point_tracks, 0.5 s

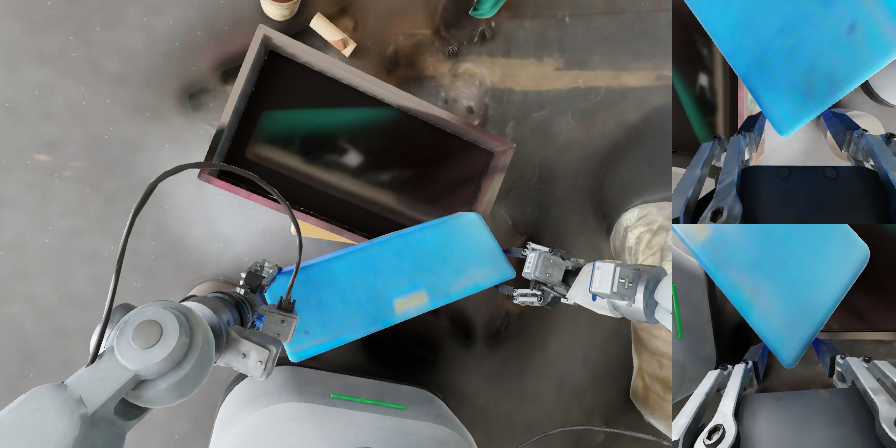R 284 79 744, -50 -5 86, 29 -95 11, 56. L -102 105 687, 21 -6 98, -32 94 13, 67. Camera 1029, 15 5 -99
0: (562.3, 279.9, 0.641)
1: (491.4, 289.4, 0.740)
2: (502.0, 248.1, 0.749)
10: (241.5, 307.2, 0.570)
11: (265.4, 312.9, 0.692)
12: (281.4, 263.7, 0.681)

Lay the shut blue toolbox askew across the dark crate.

0: (556.3, 214.7, 0.634)
1: (486.0, 236.0, 0.730)
2: (490.7, 196.7, 0.738)
10: (264.5, 264.7, 0.568)
11: (289.9, 272.7, 0.690)
12: (301.6, 225.5, 0.676)
